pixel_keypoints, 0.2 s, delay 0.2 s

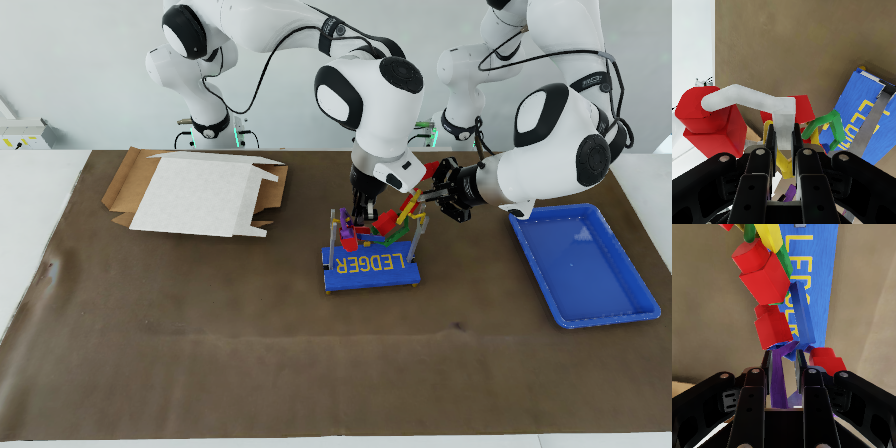R 47 -15 841, -13 59 80, 11 81 -58, 24. L 203 -61 849, -44 8 90, 27 96 5, 14. Camera 876, 2 -58 -82

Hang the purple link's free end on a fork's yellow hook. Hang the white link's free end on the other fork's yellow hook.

R534423487521472486524493490 L636444500595464499593451500
